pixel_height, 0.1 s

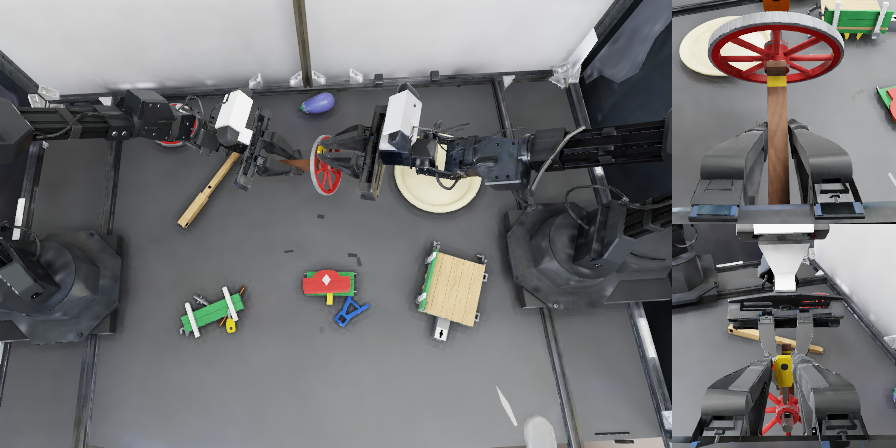R -21 603 320, -95 24 21, 22 -1 98, 15. L -72 691 333, 90 39 -19, -21 2 -98, 14. Camera 810, -1 95 31, 100 1 0

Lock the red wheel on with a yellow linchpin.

R326150205499500499485 L298165119500500500486
